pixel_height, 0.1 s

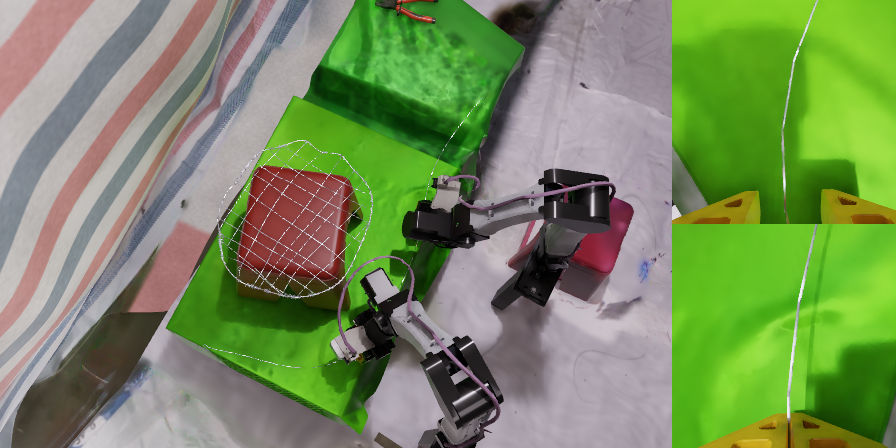R 203 1554 523, -21 78 59, 94 33 -10, 1. L 39 1557 200, -48 83 -28, -52 -1 86, 25. Camera 1583, 0 95 30, 100 0 0

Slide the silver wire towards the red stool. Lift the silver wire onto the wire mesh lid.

R425208029500500500499 L356352008498500498499
